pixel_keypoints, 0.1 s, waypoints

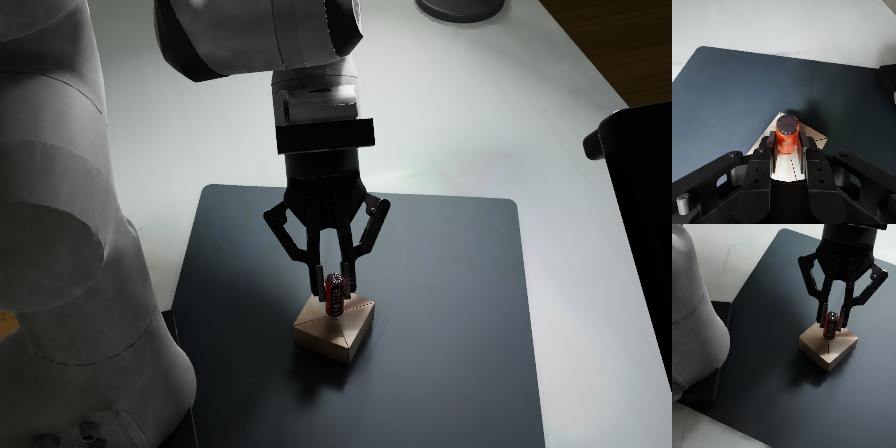R -3 58 793, 9 99 5, -99 10 -8, 18. Camera 700, 0 -67 -74

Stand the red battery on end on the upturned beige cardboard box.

R487419507506591507488593508
